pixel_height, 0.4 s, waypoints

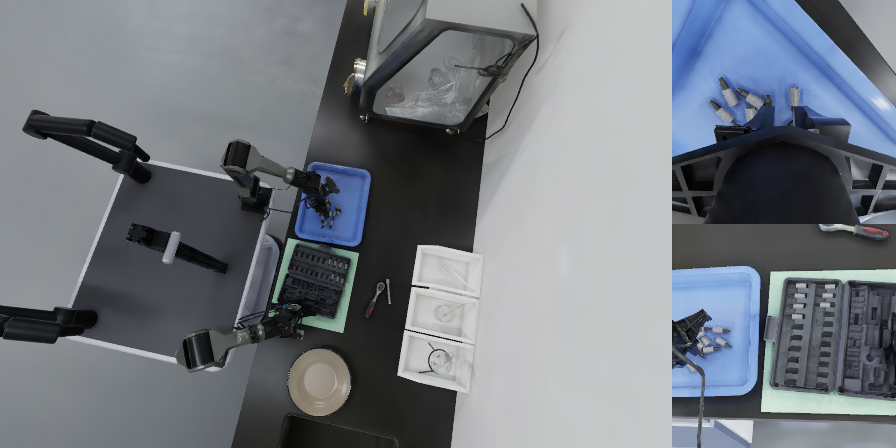R -127 1307 40, 10 94 34, 99 -5 -15, 0. L -55 1289 411, 7 100 -4, -51 7 85, 17. Camera 1337, 1 97 26, 100 -1 0

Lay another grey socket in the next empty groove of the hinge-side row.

R298303019499501503500 L315209014502498517501
